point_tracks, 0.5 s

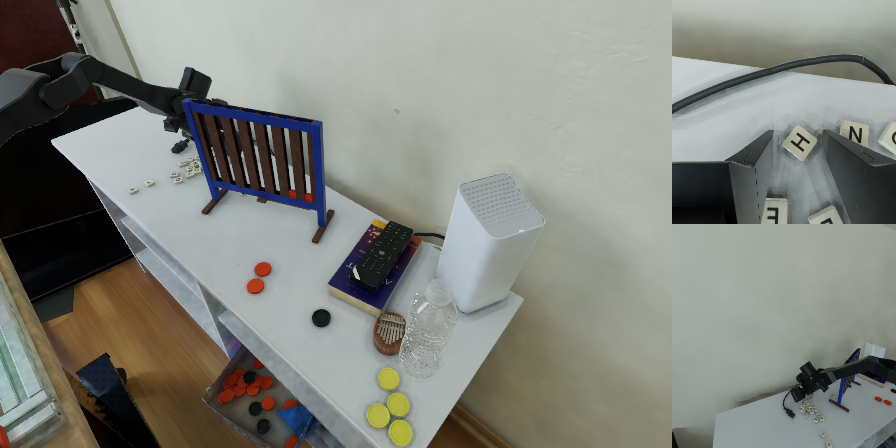R -279 -202 1004, 35 22 91, 83 37 -41, 35. Camera 567, -1 -72 -70
0: (200.5, 127.8, 0.895)
1: (223.7, 145.0, 1.015)
2: (238.5, 151.0, 0.993)

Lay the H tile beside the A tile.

0: (199.9, 126.8, 0.893)
1: (225.8, 145.0, 1.010)
2: (235.5, 149.0, 0.995)
